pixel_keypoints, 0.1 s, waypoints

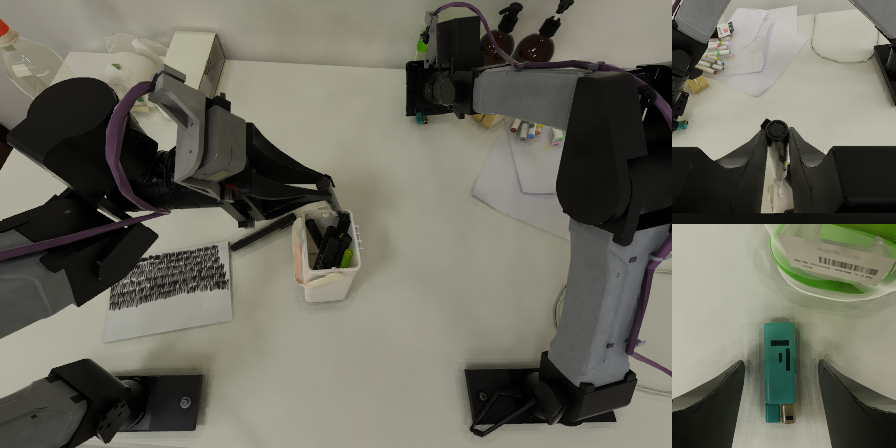R 189 -266 708, -8 -40 91, 99 -10 4, 55. L -17 -42 352, 100 -5 4, 6 97 -23, 16. Camera 564, 1 -39 -92

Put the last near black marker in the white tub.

R606330502566327501602322503 L382472571483479587483456579
